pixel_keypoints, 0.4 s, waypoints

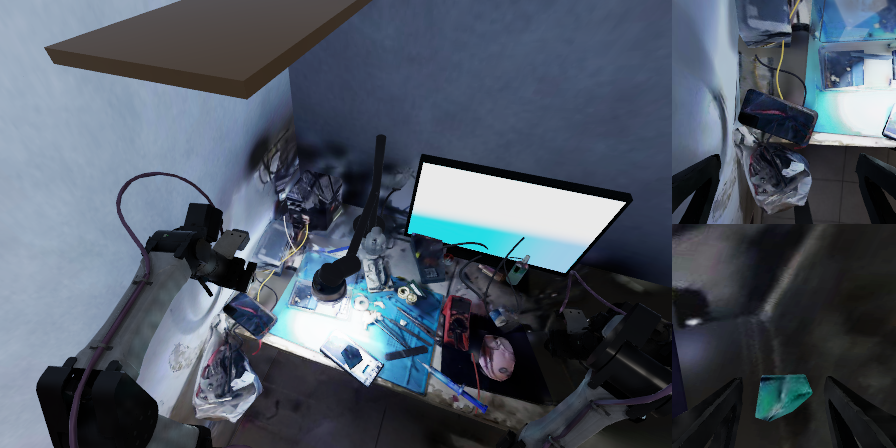R 602 332 874, 4 40 91, 99 8 -8, 53. L -241 124 769, 12 35 93, 96 20 -20, 89. Camera 879, -1 -69 -72

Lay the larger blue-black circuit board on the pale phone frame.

R752678496715682494729684498 L375561500421587499377570501
